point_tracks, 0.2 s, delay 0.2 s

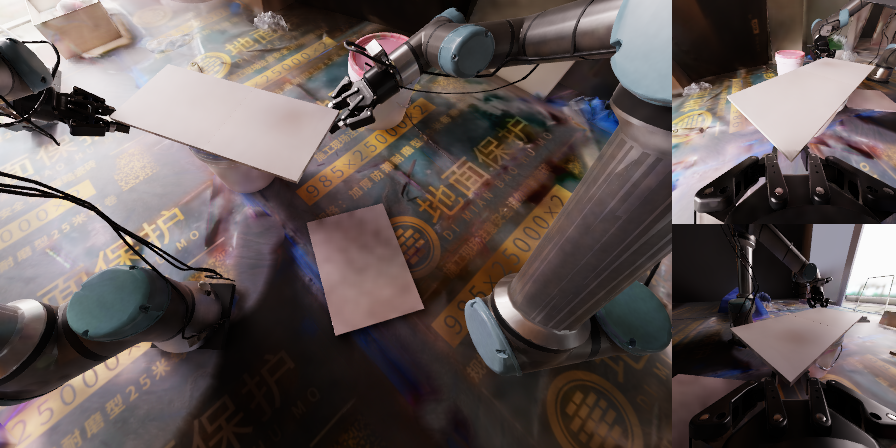R -16 -240 627, -82 50 27, -37 -83 41, 41. L -514 -246 646, 70 4 71, 38 83 -41, 40. Camera 651, -2 -43 -90
0: (373.2, 89.0, 0.594)
1: (334.2, 130.7, 0.614)
2: (324.7, 113.3, 0.639)
10: (51.0, 104.6, 0.561)
11: (124.1, 130.7, 0.634)
12: (122.9, 113.9, 0.659)

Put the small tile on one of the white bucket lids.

0: (371.5, 91.4, 0.599)
1: (332.6, 132.4, 0.619)
2: (323.4, 115.2, 0.643)
10: (52.7, 105.2, 0.565)
11: (125.2, 130.8, 0.637)
12: (123.9, 114.0, 0.662)
